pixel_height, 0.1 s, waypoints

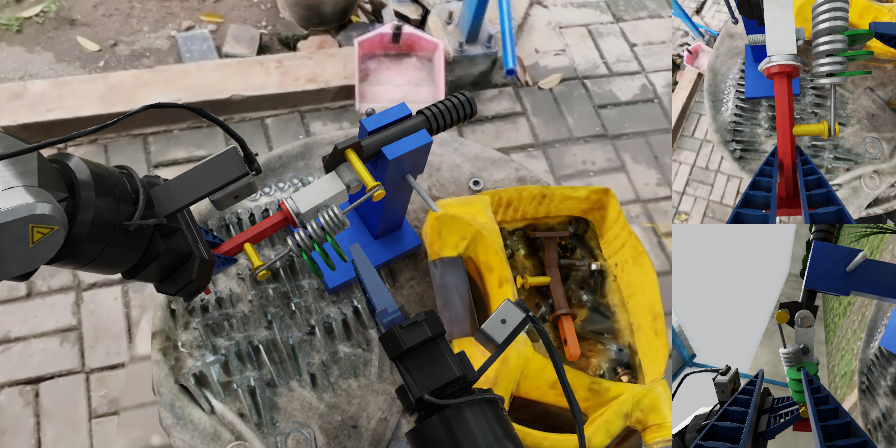R 70 648 329, -46 -10 88, 14 97 19, 37. L -64 697 360, 54 79 29, 47 0 -88, 16. Camera 849, 6 87 50, 100 -7 0

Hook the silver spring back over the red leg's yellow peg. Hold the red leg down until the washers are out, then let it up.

R359264201500500500501 L231264117512499478484
